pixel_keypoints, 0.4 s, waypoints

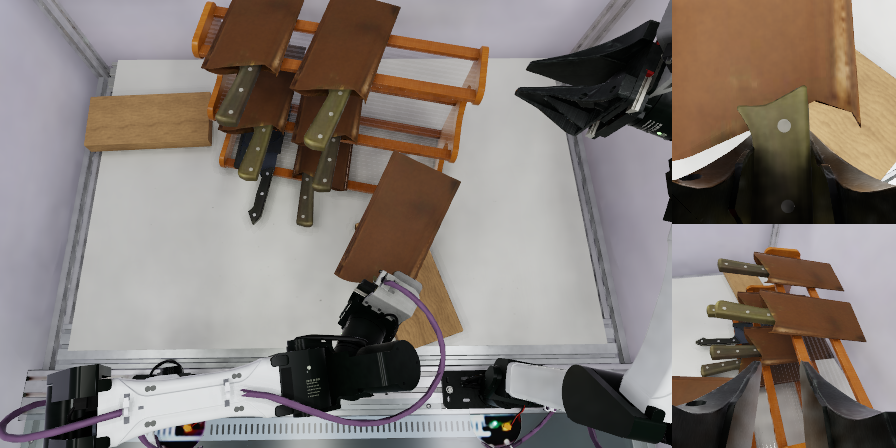R 220 -161 462, -90 -42 14, 43 -90 8, 30. L 69 117 700, 39 -59 70, 87 49 -6, 32. Camera 885, 1 -31 -95

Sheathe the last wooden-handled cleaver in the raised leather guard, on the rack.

R798365518684326526700278533 L517673488543585491531578488
